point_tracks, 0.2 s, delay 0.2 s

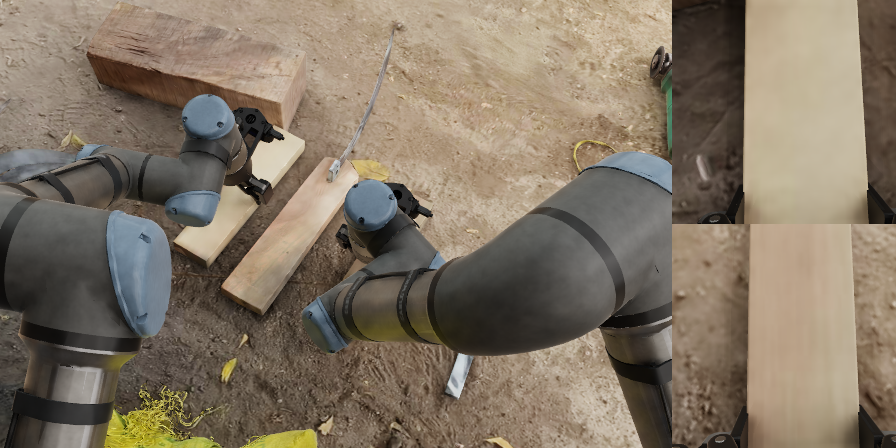R 74 72 1314, 8 33 94, 86 46 -24, 68. L -178 -64 1382, 6 32 94, 86 47 -22, 75. Camera 1160, 7 -54 -84
0: (373.9, 243.6, 1.201)
1: (355.5, 252.1, 1.324)
2: (397.2, 274.6, 1.303)
10: (231.4, 166.0, 1.268)
11: (264.2, 202.2, 1.372)
12: (223.6, 179.5, 1.392)

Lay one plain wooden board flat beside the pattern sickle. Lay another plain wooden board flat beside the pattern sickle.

0: (373.3, 243.8, 1.196)
1: (364.4, 257.3, 1.315)
2: (387.0, 269.6, 1.303)
10: (230.3, 166.0, 1.263)
11: (254.5, 197.4, 1.371)
12: (231.0, 184.4, 1.383)
